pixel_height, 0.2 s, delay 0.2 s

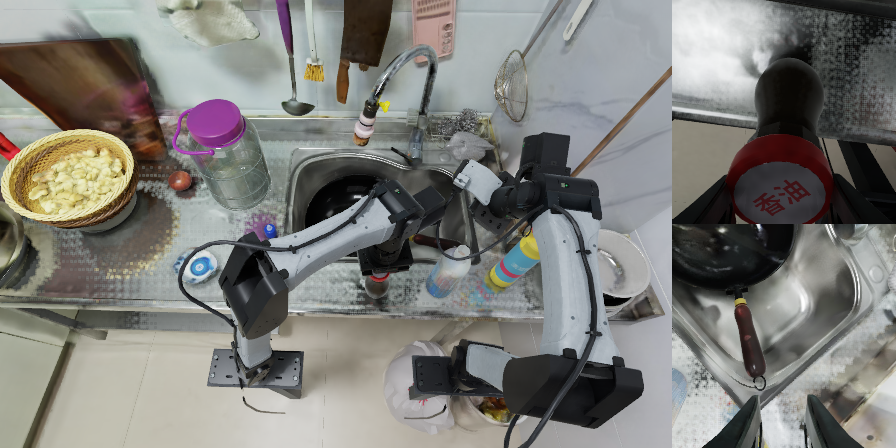R 280 605 388, -16 85 51, 58 -34 74, 23. L 84 697 284, -2 100 -1, 99 2 12, 46. Camera 845, -1 87 49, 100 1 0

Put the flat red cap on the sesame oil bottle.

R476205240500500500501 L379270138500499500489
